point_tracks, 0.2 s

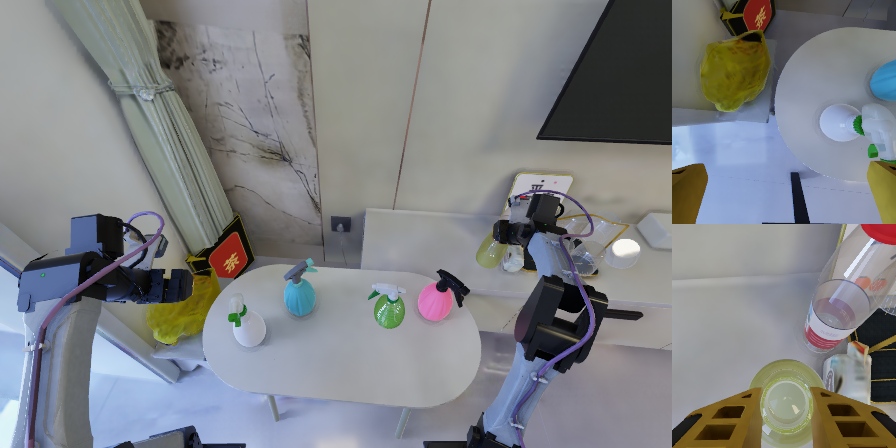R 507 21 926, 11 -4 99, 99 10 -11, 23. L -364 130 640, -1 24 97, 100 -2 1, 93. Camera 867, -1 -67 -74
0: (523.9, 234.0, 0.807)
1: (496.7, 230.2, 0.928)
2: (511.6, 231.7, 0.924)
10: (122.6, 283.3, 0.523)
11: (188.4, 285.9, 0.640)
12: (133.7, 287.4, 0.639)

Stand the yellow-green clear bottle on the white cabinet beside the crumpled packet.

0: (523.5, 233.0, 0.815)
1: (499.3, 228.3, 0.935)
2: (506.1, 228.8, 0.934)
